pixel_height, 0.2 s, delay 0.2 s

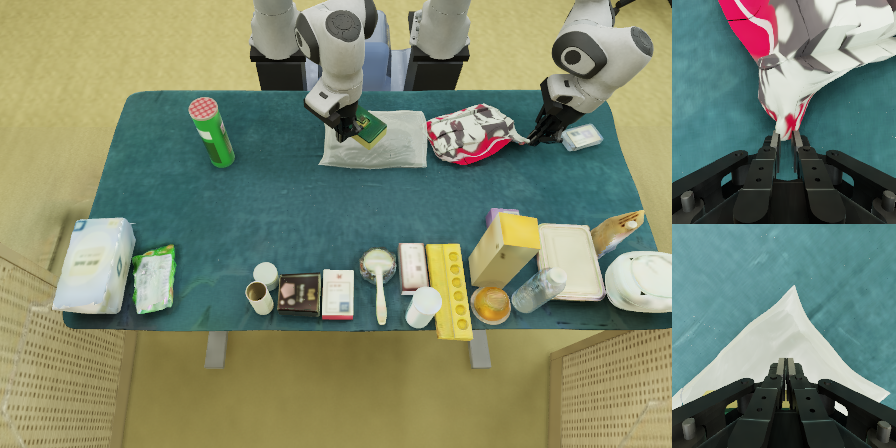R 11 881 702, 0 100 0, -72 -1 70, 1. L 527 920 723, -26 97 2, 6 0 100, 10. Camera 957, 0 89 45, 100 0 0

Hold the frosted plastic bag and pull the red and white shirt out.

R341133086500500500499 L535138037500500500526
